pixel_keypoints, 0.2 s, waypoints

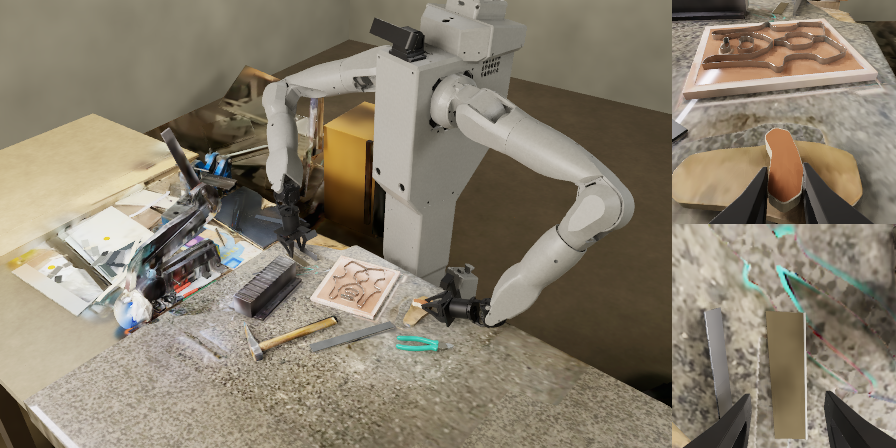R -132 90 2101, 13 88 45, -74 39 -55, 44. L 270 239 1883, -78 -3 62, 56 -47 68, 22. Camera 1295, 0 -83 -56

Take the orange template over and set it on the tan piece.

R455493500469534501452547499 L626628503594614506586631499
